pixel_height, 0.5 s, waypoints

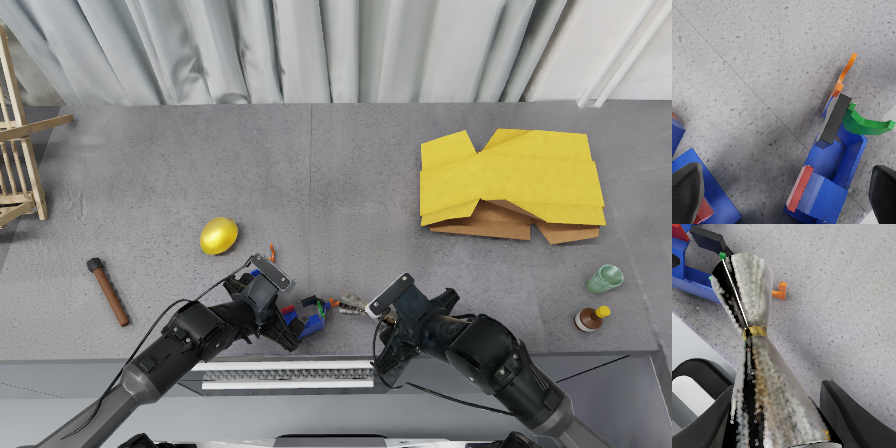R 88 702 197, -33 86 39, 73 -2 68, 42. L -96 765 246, 38 82 42, 73 1 -68, 86. Camera 864, 0 88 47, 100 0 0

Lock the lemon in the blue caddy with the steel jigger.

R393322162500500500490 L277304109500494500501
